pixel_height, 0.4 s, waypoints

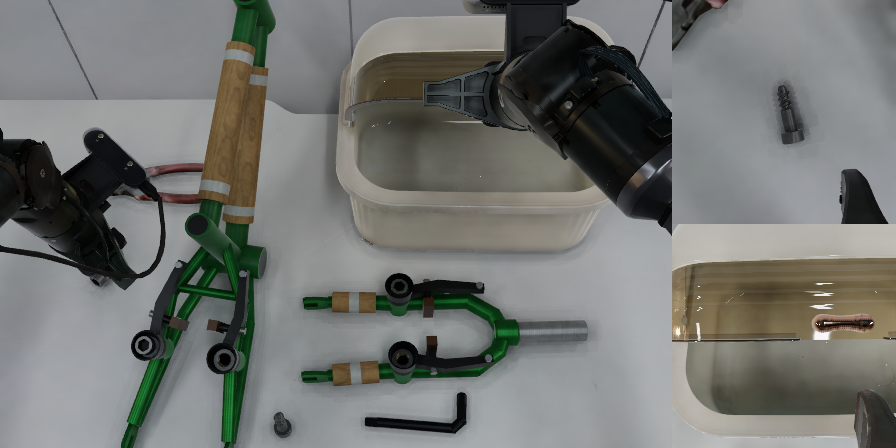R 133 533 478, 3 76 64, 100 1 -5, 12. L -302 704 427, 0 97 25, 72 17 -67, 32. Camera 852, -5 84 54, 100 5 0

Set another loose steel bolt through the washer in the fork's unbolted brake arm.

R509096319500500500501 L086253093479480498495
